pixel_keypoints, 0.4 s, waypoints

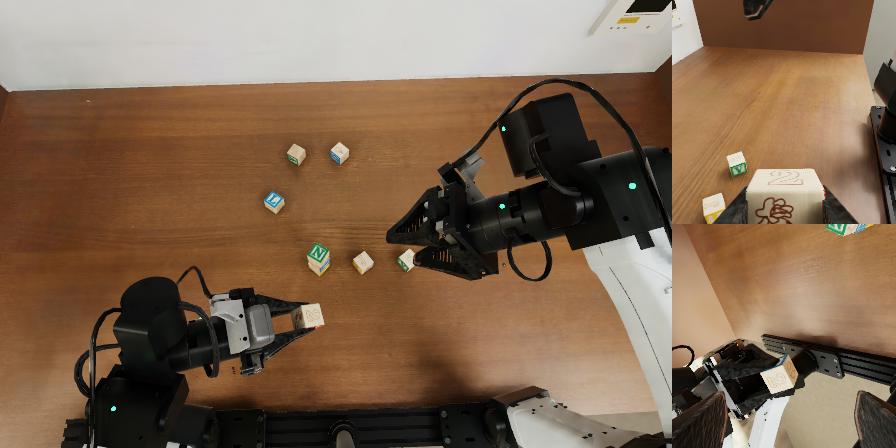R 90 28 492, -74 26 62, 65 51 56, 60. L -44 126 532, 94 -15 29, 26 90 -36, 30. Camera 787, 1 -37 -93

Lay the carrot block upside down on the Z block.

R669494498552507493589557499 L359677459457637416447597428
